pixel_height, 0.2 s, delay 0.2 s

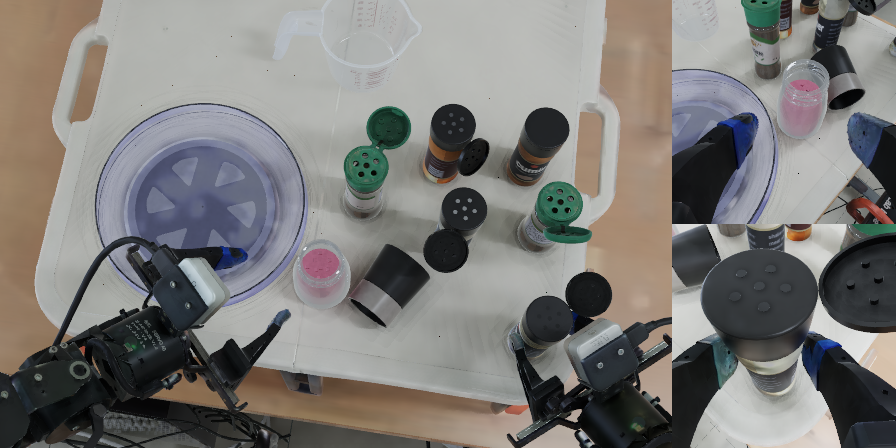R 183 853 166, -46 44 77, 86 1 52, 38. L -65 807 194, 74 41 54, 59 0 -81, 59. Camera 911, 0 96 30, 100 0 0

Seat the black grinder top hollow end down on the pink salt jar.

R534328057500500500515 L262286104500500500501
